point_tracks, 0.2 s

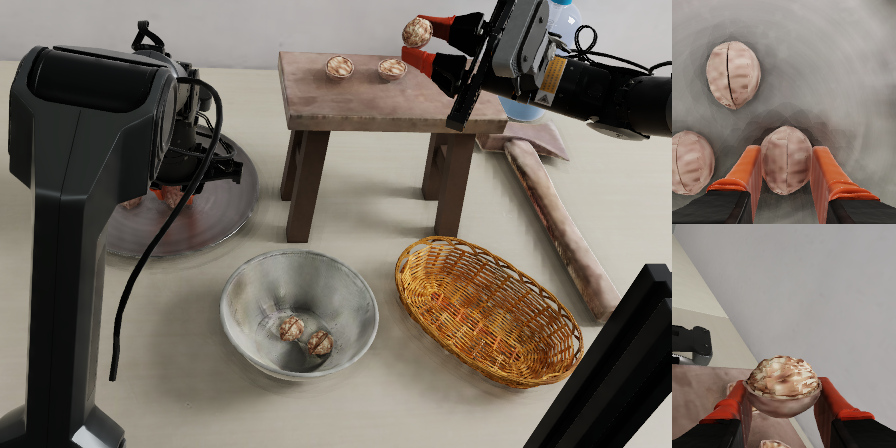R 91 -199 813, -91 -36 19, 40 -87 28, 36. L -202 -43 954, -14 43 89, 99 15 8, 28. Camera 704, 14 -69 -71
0: (527.6, 75.4, 0.790)
1: (411.0, 61.2, 0.805)
2: (429.9, 19.5, 0.821)
10: (170.6, 139.8, 0.847)
11: (195.1, 192.7, 0.956)
12: (157.5, 186.9, 0.952)

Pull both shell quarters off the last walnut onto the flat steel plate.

0: (527.7, 75.1, 0.790)
1: (412.2, 58.4, 0.806)
2: (428.8, 21.9, 0.820)
10: (169.3, 147.7, 0.852)
11: (190.1, 200.1, 0.960)
12: (158.2, 195.1, 0.957)
